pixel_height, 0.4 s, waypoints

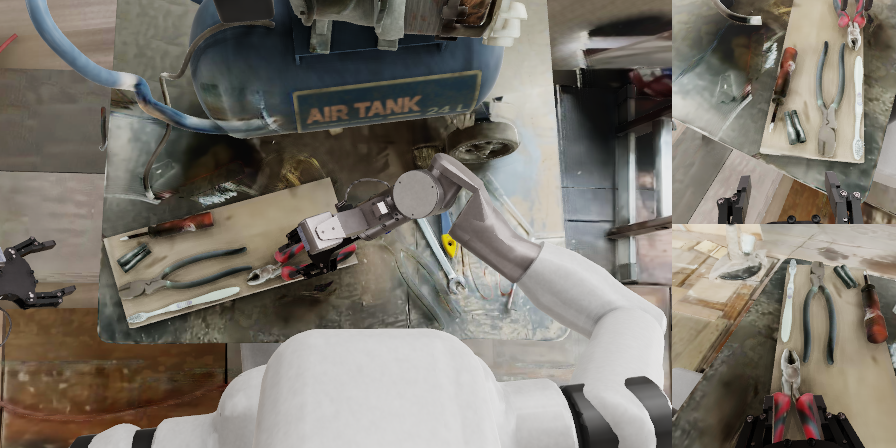R -70 1040 130, -76 57 -31, -38 -1 92, 37. L -421 977 109, 63 71 33, 47 -1 -88, 70. Camera 1100, 0 98 18, 100 0 0

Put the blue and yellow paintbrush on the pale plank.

R307248109501488500497 L056269124500500500501
